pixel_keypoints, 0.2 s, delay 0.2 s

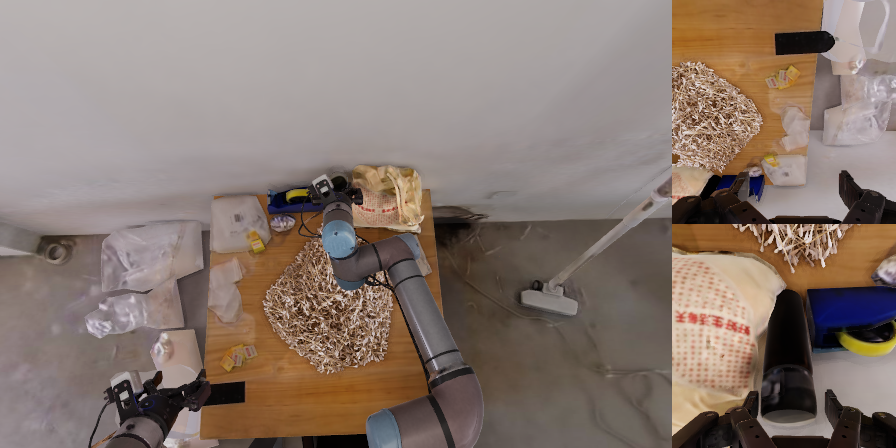R 3 -112 1138, -1 -50 86, -100 1 -1, 69. L -330 321 820, 0 -23 97, -100 3 1, 88. Camera 1280, 0 -25 -97

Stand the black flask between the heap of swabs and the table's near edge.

R502470504518442504485442504
